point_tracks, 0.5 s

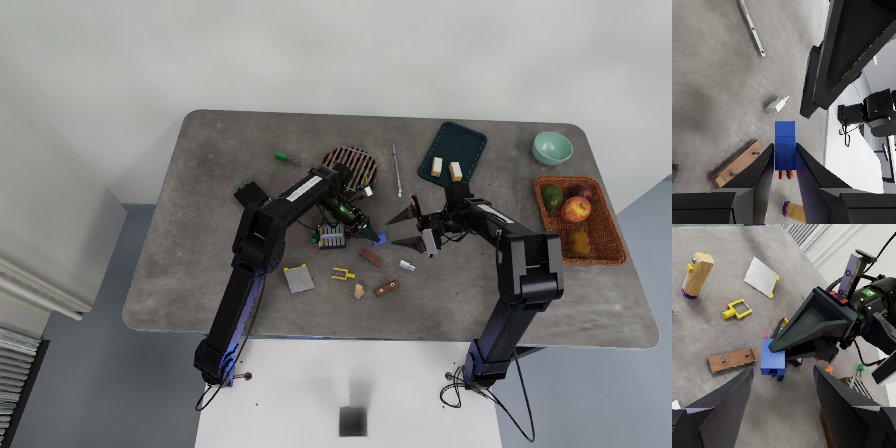R 150 23 988, -90 22 38, -32 -92 -23, 51. L 103 38 1003, 73 63 27, 22 16 -96, 15. Camera 979, 2 -49 -87
0: (438.7, 222.6, 0.942)
1: (396.8, 244.9, 0.996)
2: (389.1, 220.1, 0.979)
10: (341.8, 209.7, 0.971)
11: (376.5, 239.7, 0.986)
12: (372.2, 237.1, 1.020)

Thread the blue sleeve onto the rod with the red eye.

0: (437.7, 223.5, 0.944)
1: (395.6, 245.7, 0.995)
2: (388.2, 221.4, 0.979)
10: (341.8, 209.8, 0.971)
11: (375.5, 239.1, 0.994)
12: (373.1, 237.7, 1.013)
